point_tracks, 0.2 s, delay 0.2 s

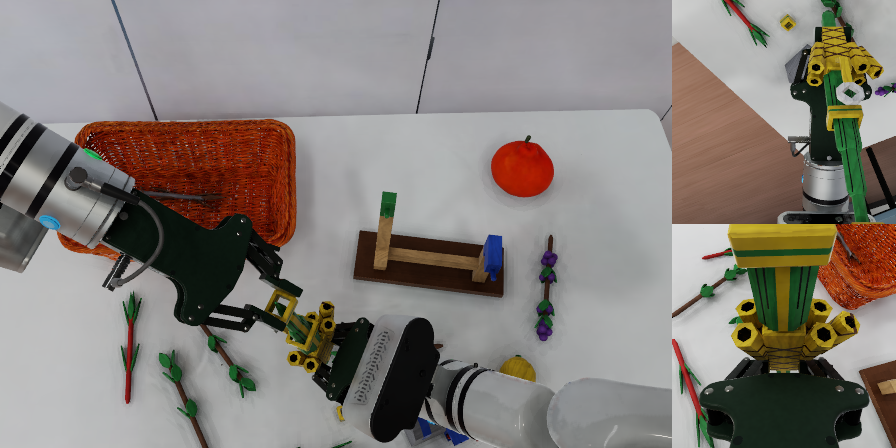R -17 139 687, -63 -4 77, 40 -87 28, 24. L -47 61 490, 79 50 37, 42 -87 28, 22. Camera 764, 0 -50 -87
0: (399.0, 376.7, 0.595)
1: (312.6, 370.2, 0.681)
2: (328.9, 332.8, 0.694)
10: (136.2, 226.5, 0.446)
11: (287.0, 279.1, 0.496)
12: (263.2, 327.3, 0.485)

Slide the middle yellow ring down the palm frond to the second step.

0: (398.9, 376.6, 0.595)
1: (317.0, 359.8, 0.685)
2: (324.4, 342.8, 0.690)
10: (151.9, 241.1, 0.472)
11: (288.3, 301.4, 0.518)
12: (277.5, 323.5, 0.513)
